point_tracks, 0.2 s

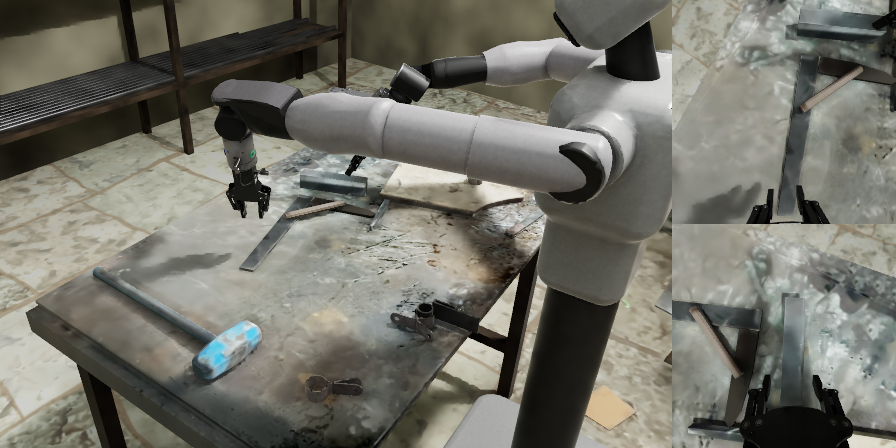R 42 -147 1566, -47 68 57, 25 -52 82, 55. L -177 -26 1337, 4 69 73, 99 9 -14, 29. Camera 796, 0 -84 -54
0: (377.4, 127.6, 1.498)
1: (349.6, 171.4, 1.535)
2: (356.4, 158.2, 1.596)
10: (244.1, 169.0, 1.250)
11: (263.7, 212.5, 1.334)
12: (241.1, 210.5, 1.341)

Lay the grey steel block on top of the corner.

0: (375.9, 127.0, 1.498)
1: (347.6, 170.2, 1.539)
2: (355.8, 157.2, 1.599)
10: (244.1, 169.0, 1.250)
11: (264.0, 212.5, 1.334)
12: (240.9, 210.5, 1.341)
